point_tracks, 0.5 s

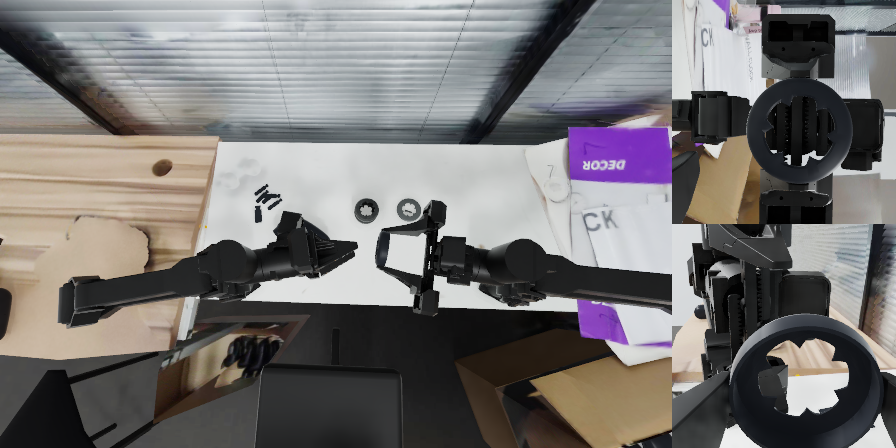R 85 45 488, -98 -15 8, 17 -96 24, 56. L 23 47 489, 99 -16 3, -1 -25 -97, 85. Camera 723, -3 -24 -97
0: (457.3, 262.0, 0.478)
1: (382.8, 272.5, 0.479)
2: (388.5, 229.1, 0.497)
10: (280.0, 262.9, 0.486)
11: (350.5, 246.1, 0.438)
12: (348.6, 255.9, 0.540)

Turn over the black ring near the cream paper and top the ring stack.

0: (457.1, 261.8, 0.479)
1: (383.1, 269.3, 0.482)
2: (388.1, 231.7, 0.497)
10: (288.9, 260.0, 0.484)
11: (360.7, 242.7, 0.435)
12: (357.0, 253.4, 0.538)
